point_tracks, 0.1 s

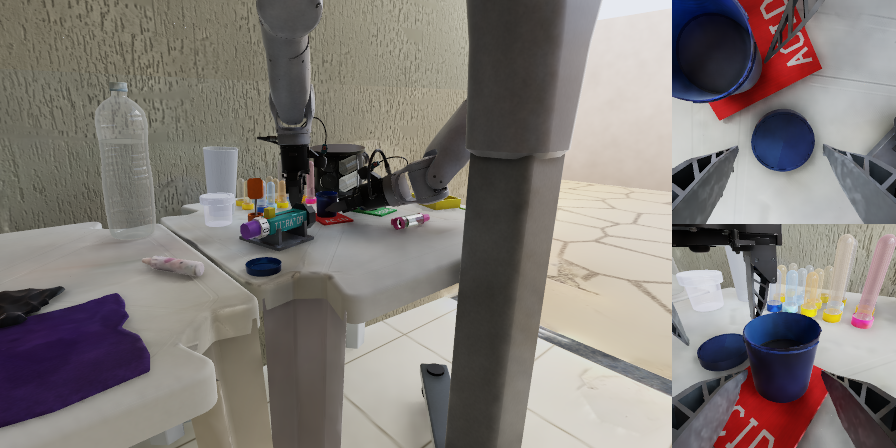R -3 -44 1008, -84 22 50, 45 -23 86, 60. L -101 -40 975, 1 96 27, -2 27 -96, 70. Camera 254, -1 -96 -27
0: (376.9, 194.4, 0.949)
1: (327.5, 209.9, 0.974)
2: (341.8, 203.7, 1.043)
10: (293.2, 158.6, 0.942)
11: (292.8, 212.2, 0.931)
12: (297.2, 203.7, 1.018)

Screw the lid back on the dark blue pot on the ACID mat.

0: (370.7, 195.9, 0.956)
1: (321.9, 211.3, 0.980)
2: (336.3, 205.0, 1.049)
10: (293.3, 166.0, 0.945)
11: (292.7, 219.5, 0.934)
12: (297.1, 210.6, 1.021)
